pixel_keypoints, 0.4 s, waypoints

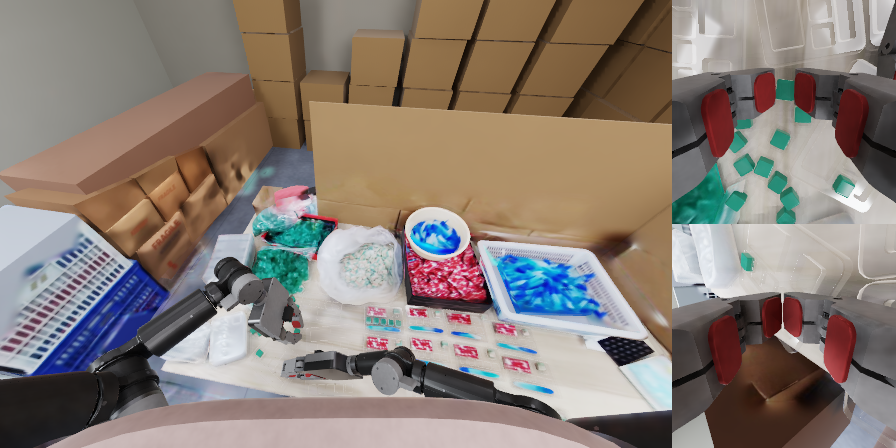R -167 483 749, -79 38 49, 61 58 54, 11. L -137 389 827, 29 67 68, -11 73 -68, 19. Base. Camera 901, 1 -69 -73

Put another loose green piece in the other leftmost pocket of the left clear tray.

R476715500447718504452721496 L447637479461662486463651477 B500500500
